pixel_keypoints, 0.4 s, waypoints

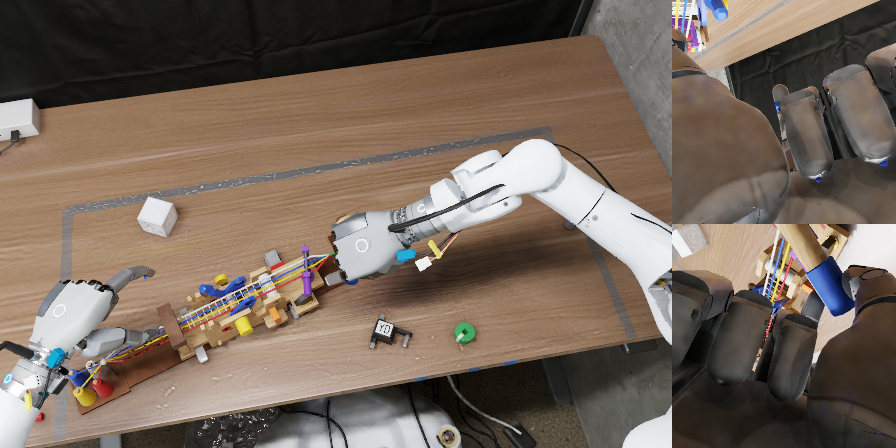R 26 82 1030, -14 20 97, 99 1 14, 18, tips -59 -150 230, -57 -176 231, -30 -145 134, -9 -147 131, 10 -153 122. L -298 125 991, 44 1 90, -10 -99 7, 77, tips -72 125 225, -72 216 225, -30 153 127, -9 155 123, 10 161 115. Camera 1131, 0 -47 -88

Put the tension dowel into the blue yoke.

R478640456458650459470646459m500500500r500500500 L302653563366617552362710530t500500500i500500500r500500500
